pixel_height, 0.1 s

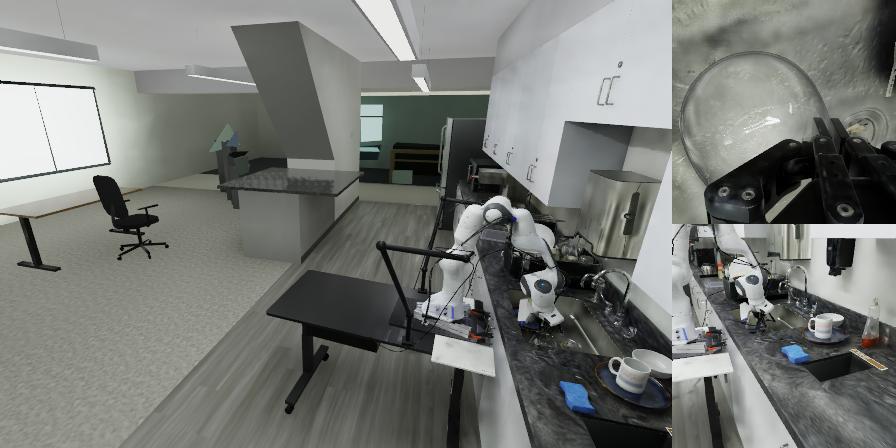R 1023 1041 1390, 33 91 24, 48 -38 79, 8. Camera 1137, 0 32 95, 100 0 0

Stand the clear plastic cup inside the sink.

R542336088497500500493
